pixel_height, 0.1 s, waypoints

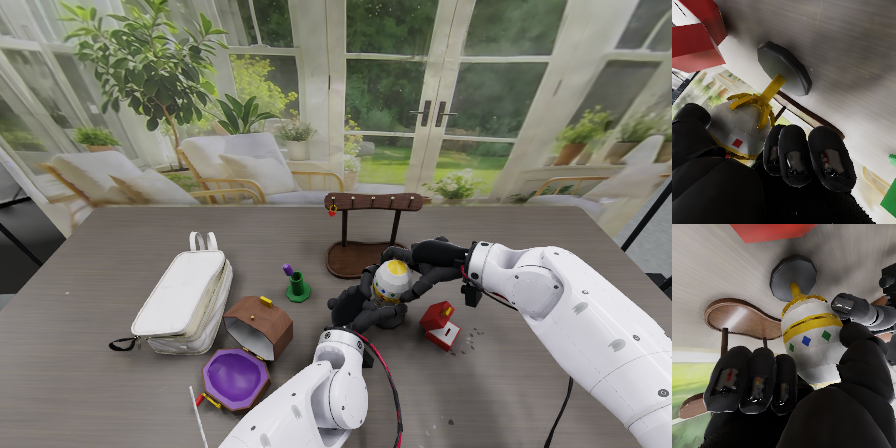R 133 500 361, -62 75 -21, 33 1 -94, 68, tips -42 -104 210, -27 -191 207, -10 -118 108, 4 -115 107, 15 -113 96. L 109 547 349, 90 28 33, -34 0 94, 73, tips -47 111 200, -27 197 196, -8 128 111, 4 125 96, 20 119 86. Camera 616, 0 68 73, 100 0 0

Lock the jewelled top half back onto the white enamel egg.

R400282111501500499458t500500500i500500500 L386298068500500501458t499501500i500500500
